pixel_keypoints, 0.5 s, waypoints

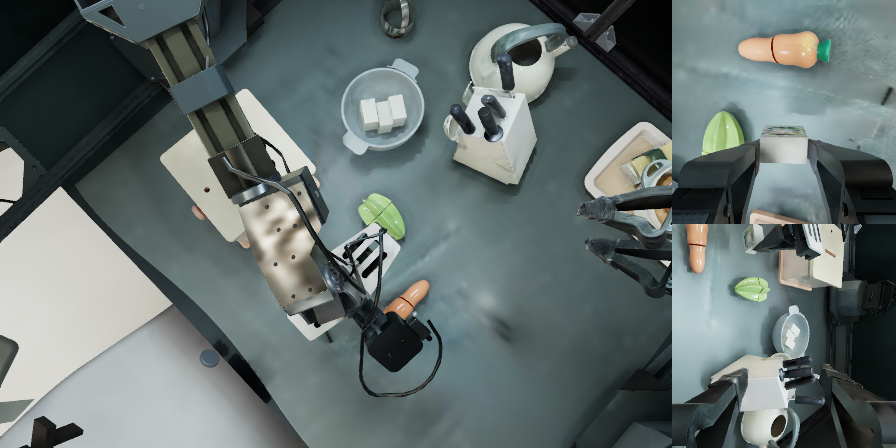R 251 5 461, -65 -30 70, -47 -57 -68, 55. L 28 65 634, 25 6 97, -67 73 13, 36. Camera 713, 0 -13 -99

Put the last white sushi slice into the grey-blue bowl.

R886575500759539503752471496 L506295477529340476543332478
